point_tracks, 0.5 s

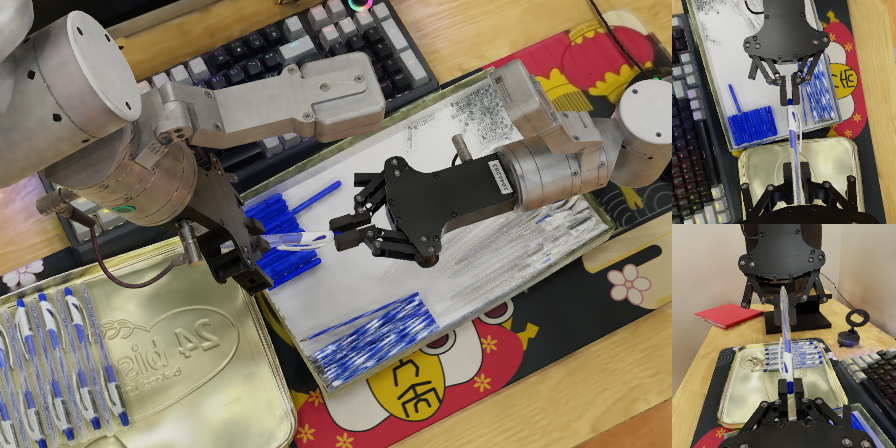R 9 6 752, -94 30 -13, -33 -86 39, 6. L -62 10 700, 33 26 91, 33 87 -37, 8. Camera 828, 0 -40 -91
0: (488.5, 186.3, 0.768)
1: (352.6, 246.0, 0.747)
2: (341.7, 217.6, 0.757)
10: (170.0, 189.0, 0.591)
11: (256.1, 254.8, 0.694)
12: (244.7, 221.5, 0.705)

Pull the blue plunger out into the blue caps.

0: (486.9, 185.5, 0.768)
1: (349.8, 242.1, 0.749)
2: (341.3, 220.0, 0.757)
10: (169.9, 189.1, 0.591)
11: (254.1, 249.8, 0.696)
12: (245.9, 225.9, 0.704)
